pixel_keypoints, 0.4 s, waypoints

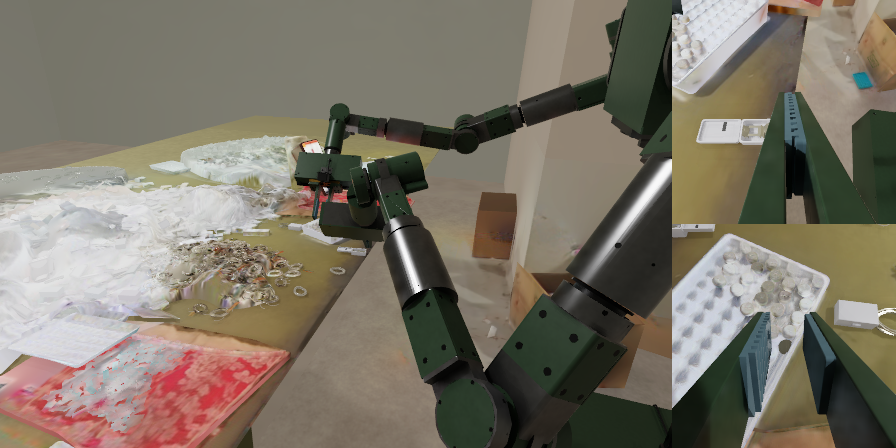R -36 -24 1006, -16 92 -34, -98 -10 20, 20. L 66 34 863, 12 31 94, 99 8 -15, 0. Camera 392, 0 -93 -38

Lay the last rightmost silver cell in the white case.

R493419501492486501479485500 L530498501538527500528525500
